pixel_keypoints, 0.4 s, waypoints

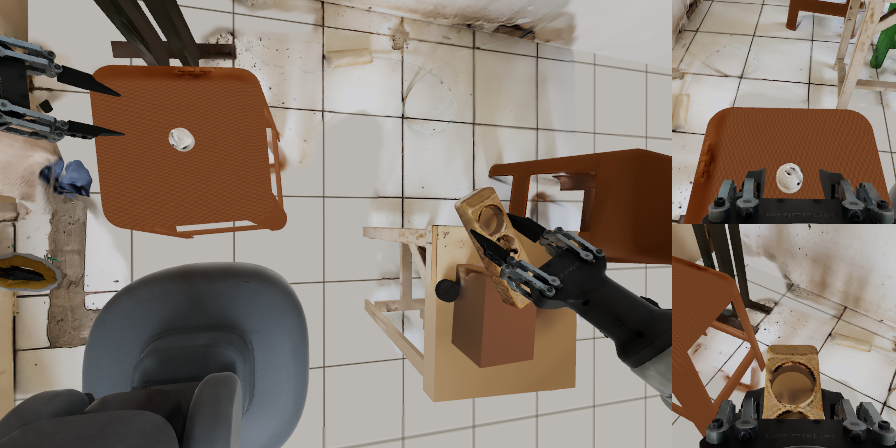R 214 2 382, -48 -58 65, 85 -51 17, 50. L -290 -145 360, 48 -6 88, 9 100 2, 50. Camera 1011, 20 0 -98

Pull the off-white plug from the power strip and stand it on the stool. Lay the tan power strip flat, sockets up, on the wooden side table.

R818693585724579591739573572 L134278499282373500276297500
